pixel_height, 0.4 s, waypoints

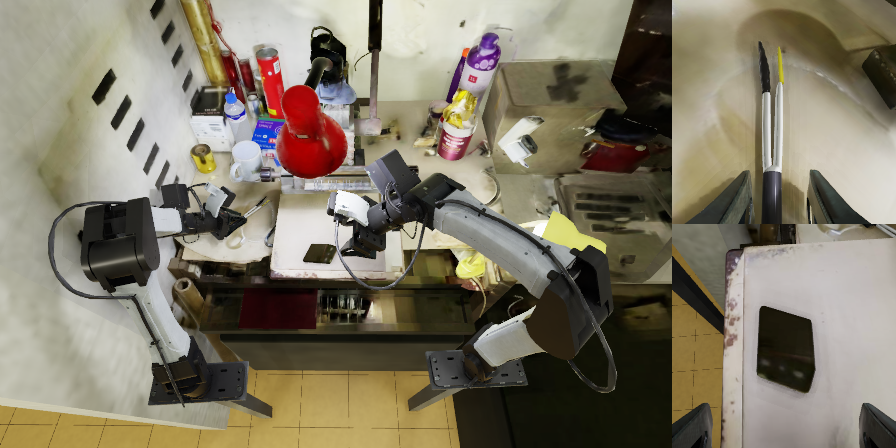R 8 656 379, -66 75 4, 9 2 100, 72. L -291 840 552, 64 59 50, 70 -18 -69, 29. Camera 855, -2 85 53, 100 2 0

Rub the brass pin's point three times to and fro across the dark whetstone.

R345237198501499499500 L232209076501500501501
